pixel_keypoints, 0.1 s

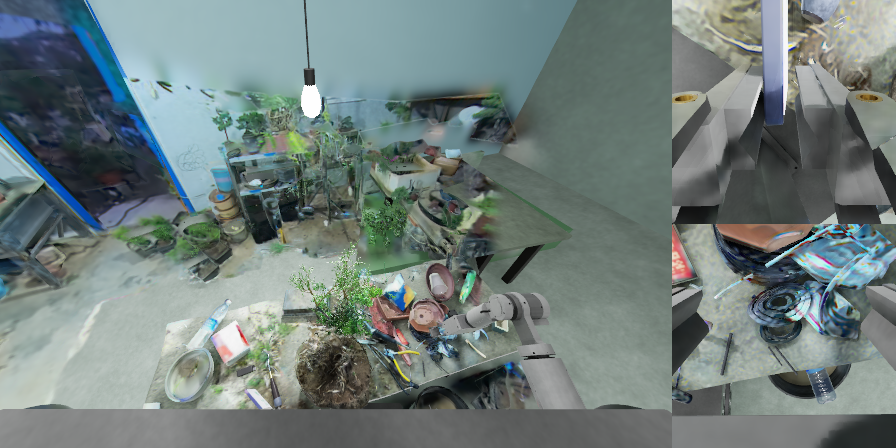R 392 393 824, 1 57 82, 99 -11 7, 74. L -184 613 701, 8 57 81, 58 -69 43, 15. Base. Camera 996, 0 -73 -68

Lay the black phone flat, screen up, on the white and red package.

R622652500595665500620659500 L427807506441789505436802511 B500500500
